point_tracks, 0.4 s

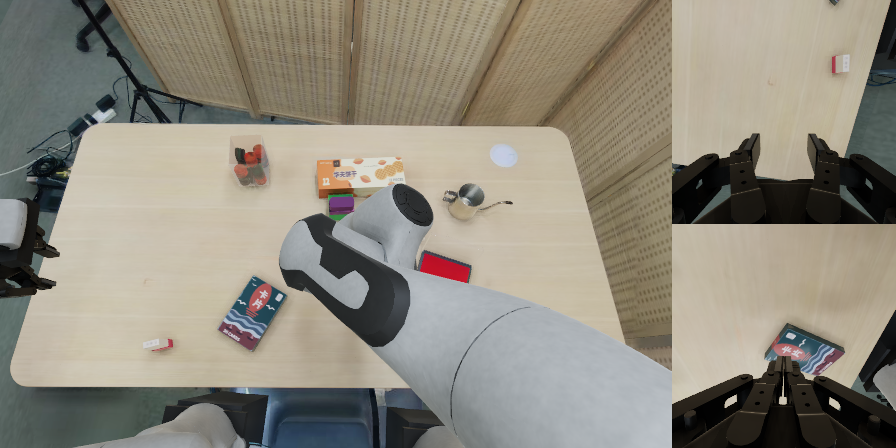R -56 101 733, -48 39 78, 0 90 -45, 1. L -495 75 619, -1 38 93, 17 91 -37, 45. Camera 872, 1 -37 -93
0: (337.3, 254.9, 0.639)
1: (308.8, 269.1, 0.738)
2: (308.4, 279.2, 0.729)
10: (-16.3, 245.1, 0.508)
11: (43.5, 286.3, 0.607)
12: (48.5, 249.8, 0.631)

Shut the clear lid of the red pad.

0: (370.5, 248.2, 0.632)
1: (343.5, 262.3, 0.738)
2: (342.7, 271.7, 0.729)
10: (-16.5, 245.1, 0.508)
11: (43.4, 286.4, 0.607)
12: (48.3, 249.7, 0.631)
